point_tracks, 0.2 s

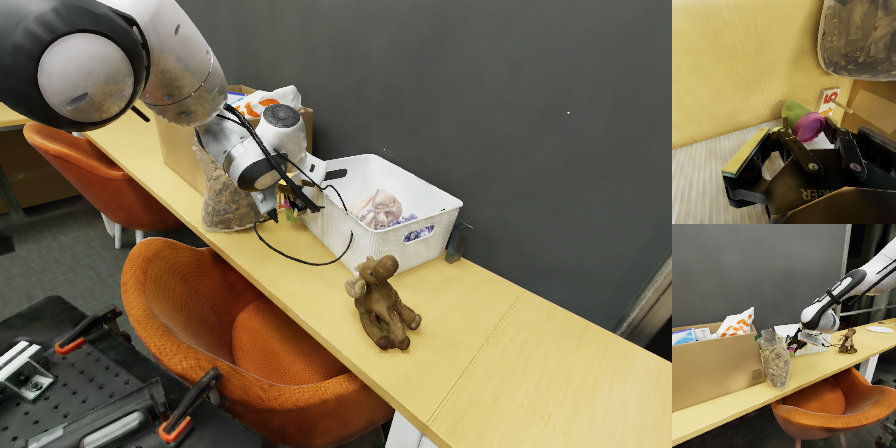R -121 -51 936, -6 43 90, -49 -80 35, 54. Camera 537, 7 -84 -53
0: (289.7, 181.8, 0.828)
1: (298.3, 215.9, 0.923)
2: (286.6, 195.3, 0.949)

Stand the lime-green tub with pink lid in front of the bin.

0: (286.3, 182.9, 0.820)
1: (291.6, 211.9, 0.921)
2: (286.3, 202.4, 0.933)
